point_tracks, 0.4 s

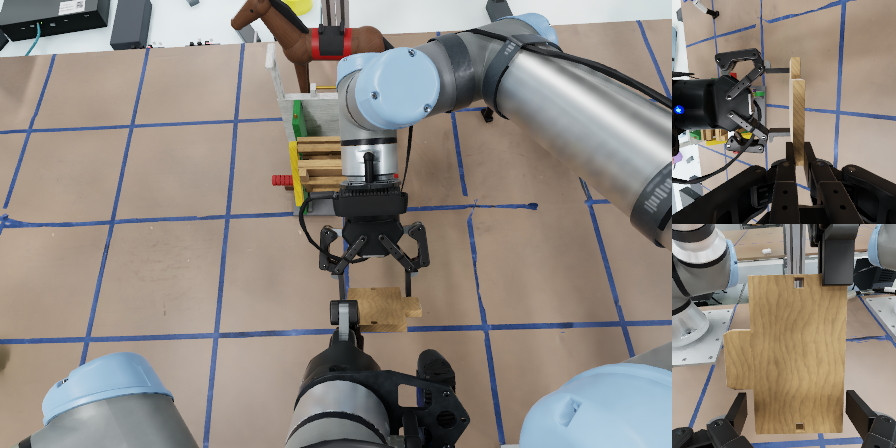R 56 104 612, 6 98 18, -99 4 9, 87. L 17 124 508, 8 -19 98, 5 98 18, 10. Camera 791, -5 -40 -91
0: (371.7, 213.9, 0.590)
1: (413.5, 296.4, 0.607)
2: (337.8, 298.5, 0.617)
10: (343.7, 385.7, 0.391)
11: (350.7, 341.4, 0.511)
12: (349.6, 317.4, 0.506)

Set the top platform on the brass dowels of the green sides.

0: (370.9, 198.8, 0.586)
1: (413.2, 282.3, 0.603)
2: (336.5, 284.6, 0.612)
10: (344.1, 385.1, 0.391)
11: (351.0, 337.1, 0.510)
12: (350.2, 321.1, 0.506)
